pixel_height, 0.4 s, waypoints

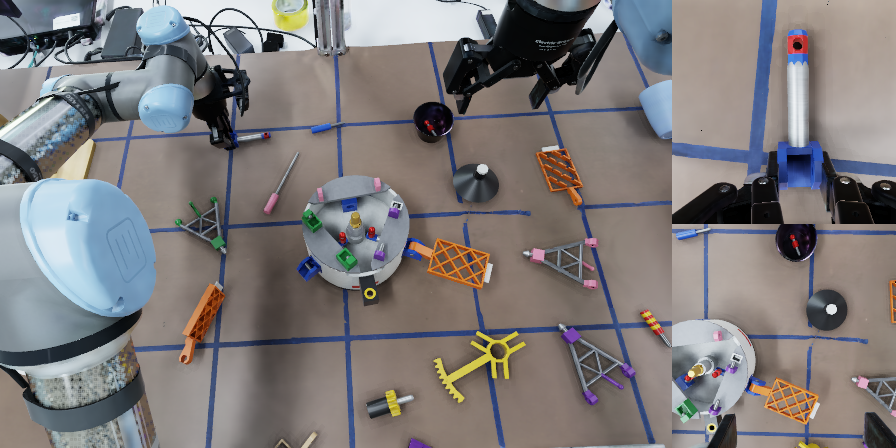R 182 437 361, -2 100 5, 100 2 7, 87. L -271 788 578, 8 100 1, 17 0 -99, 30. Camera 803, -4 91 42, 100 4 0

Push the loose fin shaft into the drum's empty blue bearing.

L225122076500509500470
